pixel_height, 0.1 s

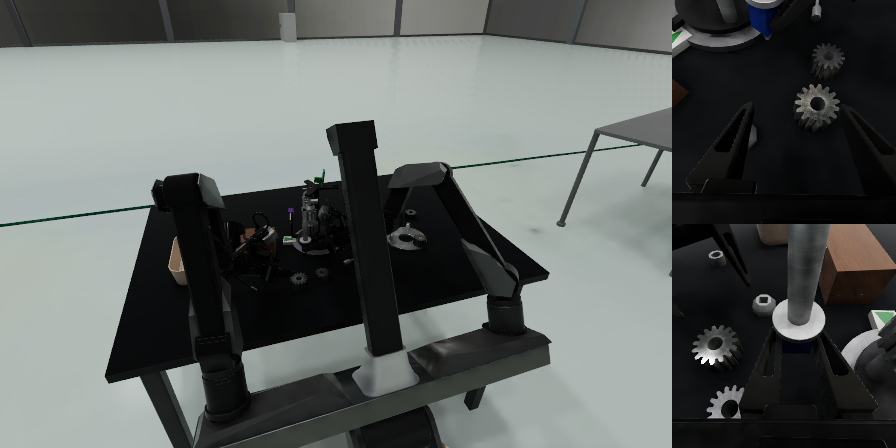R -86 600 844, -95 30 -2, -3 -2 100, 22. L -145 608 758, 65 51 57, 66 -1 -75, 68. Camera 680, 0 53 85, 100 0 0

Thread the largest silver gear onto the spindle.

R307245080500500500478 L286271063499508500501
